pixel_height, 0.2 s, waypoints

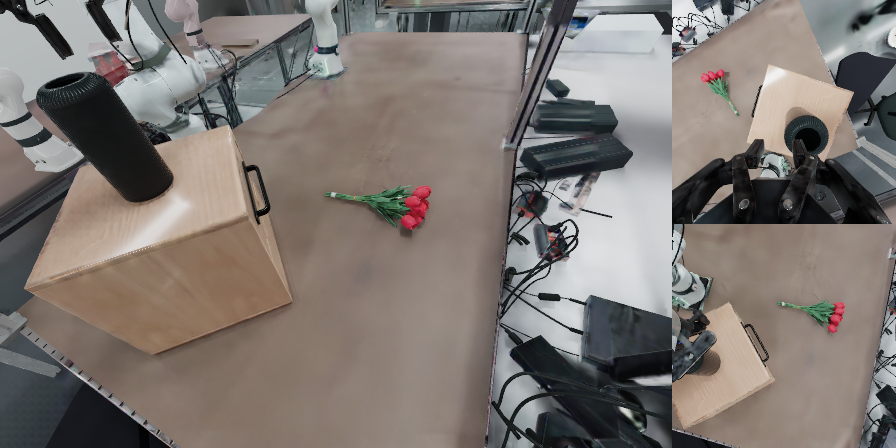R -359 86 453, 1 100 3, -79 2 -62, 44. Camera 652, -9 74 66, 99 12 0

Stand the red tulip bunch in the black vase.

R191087476505489507504
